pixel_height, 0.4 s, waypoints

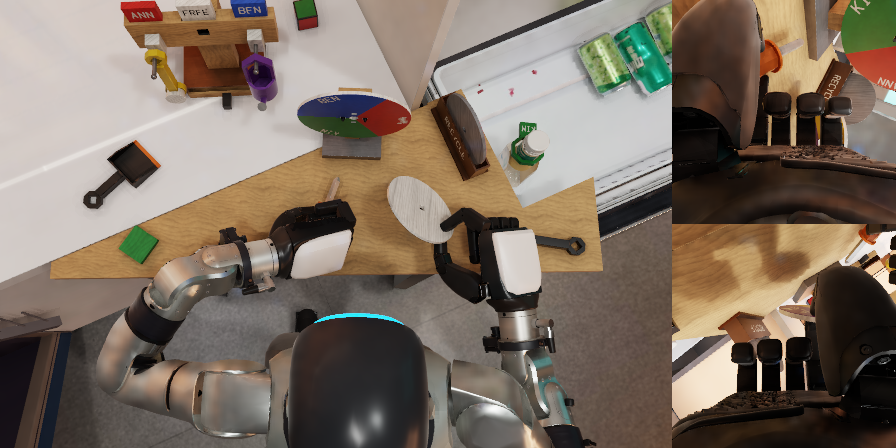R 155 804 136, -86 21 47, 29 -54 79, 5, tips -61 91 180, -67 113 184, -56 85 122, -74 95 116, -93 101 109. L -20 862 169, 20 80 56, -95 1 32, 23, tips -24 -74 194, -26 -118 199, -29 -83 134, -49 -87 131, -70 -93 128. Camera 878, 0 98 18, 100 0 0

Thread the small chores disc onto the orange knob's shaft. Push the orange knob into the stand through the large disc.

R424200115481482523495t500500500i500500500 L323217016500500500484
